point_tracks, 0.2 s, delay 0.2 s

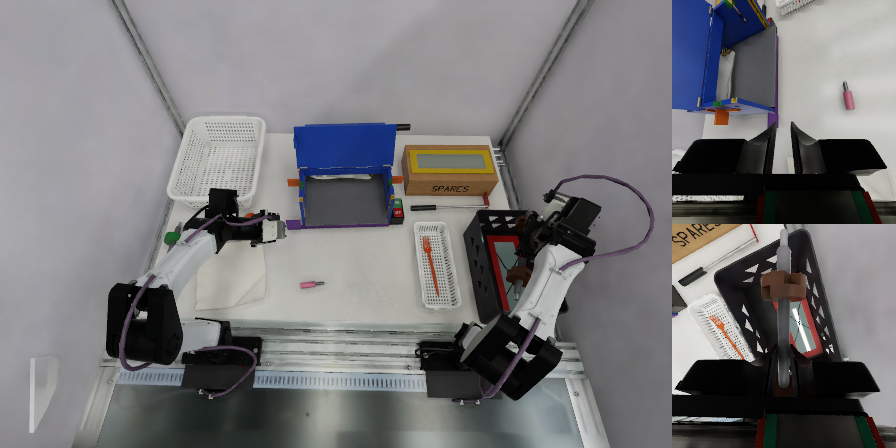R 467 65 866, 23 -5 97, 92 33 -20, 17. L -143 19 945, 84 3 54, 4 99 -11, 20. Camera 960, 0 -51 -86
0: (540.9, 257.0, 0.749)
1: (516.7, 247.6, 0.870)
2: (532.2, 252.7, 0.862)
10: (238.9, 230.1, 0.880)
11: (283.1, 238.2, 0.943)
12: (282.8, 223.5, 0.947)

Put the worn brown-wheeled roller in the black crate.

0: (542.3, 255.4, 0.753)
1: (523.1, 246.6, 0.871)
2: (531.4, 249.5, 0.867)
10: (238.9, 230.1, 0.880)
11: (283.1, 238.3, 0.943)
12: (282.8, 223.5, 0.947)
